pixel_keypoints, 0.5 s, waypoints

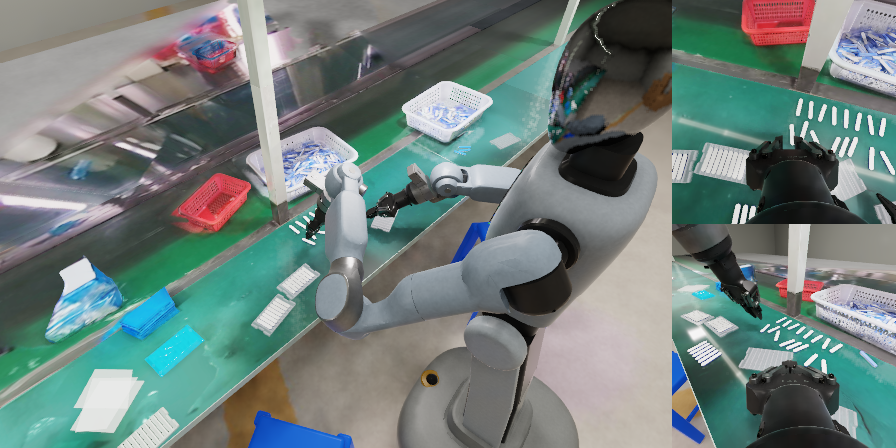R 87 -22 1376, -82 38 43, 3 -72 70, 0. L -81 34 1312, -34 48 81, 52 -62 59, 21. Camera 1016, 0 -70 -72

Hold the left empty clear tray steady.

R557470506526497506526491506 L484486520476511515470521519
